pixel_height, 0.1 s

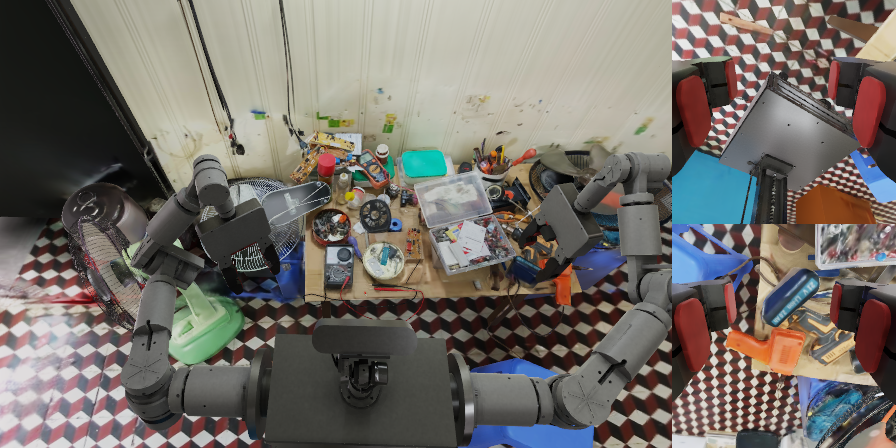R 621 1165 580, 0 100 0, -18 0 98, 106. L -255 1160 518, 9 98 -16, 88 0 48, 106. Camera 1333, -1 85 52, 100 1 0

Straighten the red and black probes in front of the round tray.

R535259166500499500500 L256277173500500500500
